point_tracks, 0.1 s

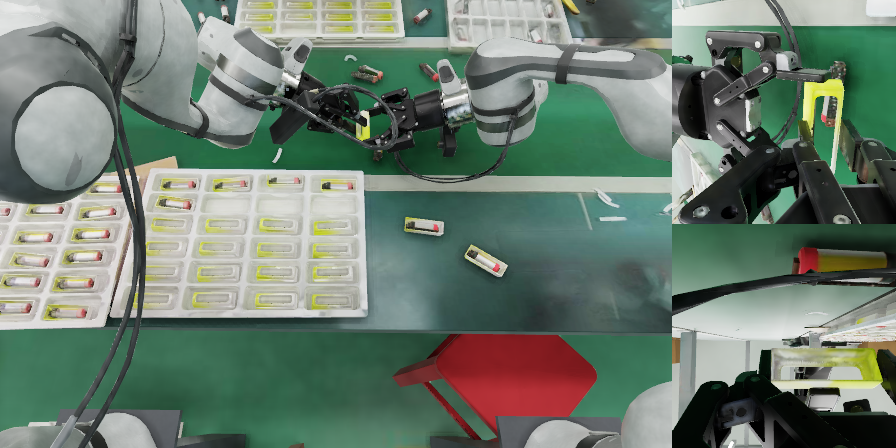R 63 -206 830, -91 17 37, -1 89 -45, 75. L 45 -212 819, 79 29 55, -62 35 71, 26. Camera 714, 0 -45 -89
0: (420.5, 113.3, 0.786)
1: (364.8, 111.8, 0.852)
2: (365.7, 146.4, 0.809)
10: (310.8, 98.4, 0.753)
11: (350.2, 130.2, 0.835)
12: (364.3, 118.7, 0.802)

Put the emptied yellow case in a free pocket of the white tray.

0: (421.0, 112.8, 0.786)
1: (364.9, 109.6, 0.854)
2: (366.4, 148.6, 0.805)
10: (310.8, 98.3, 0.753)
11: (354.1, 127.1, 0.826)
12: (360.3, 122.0, 0.812)
